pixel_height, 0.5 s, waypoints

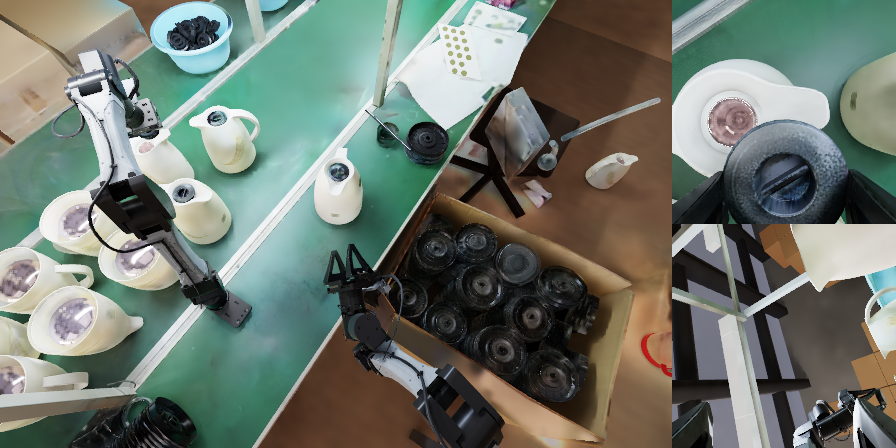R 19 753 278, -16 -22 96, -56 82 10, 68. L -499 694 605, -15 91 39, 92 -1 38, 58. Camera 959, 0 90 43, 100 0 0

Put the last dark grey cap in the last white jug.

R344253206500501500501 L136139245501490502460
